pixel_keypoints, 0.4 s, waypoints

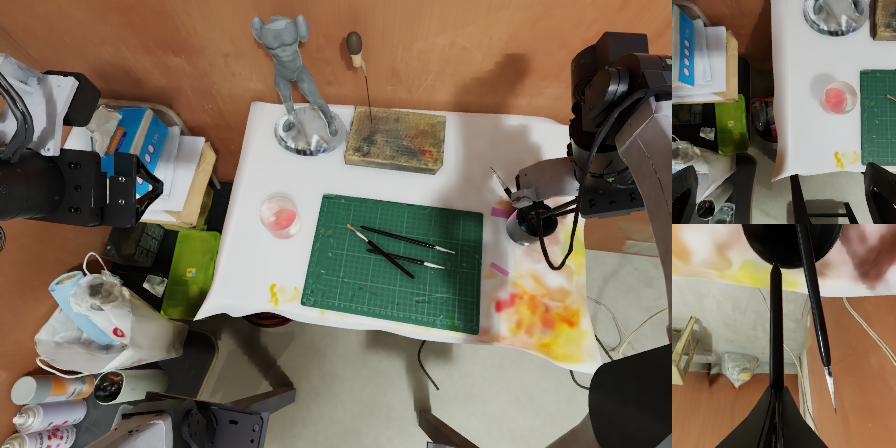R 372 -34 501, 57 32 76, 5 -93 35, 4. L -248 -46 401, 13 -13 98, 99 11 -12, 98. Camera 638, -8 -36 -93

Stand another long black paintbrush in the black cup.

R747415559752478550750459546 L163441500
